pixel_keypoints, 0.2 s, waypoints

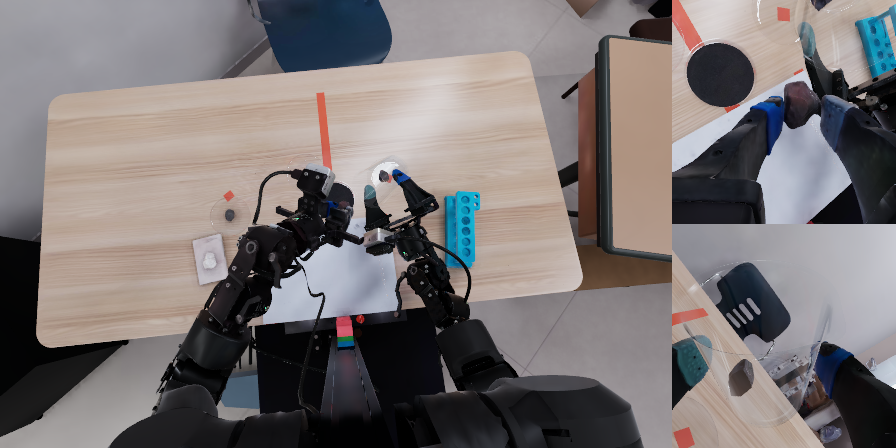R 88 -77 630, -43 -90 0, 59 -28 -76, 67. L 10 -23 601, 53 -31 79, 84 31 -45, 23. Camera 752, 0 -19 -98

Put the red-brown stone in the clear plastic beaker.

R574525500532450497562427505 L481494486534463473516456475
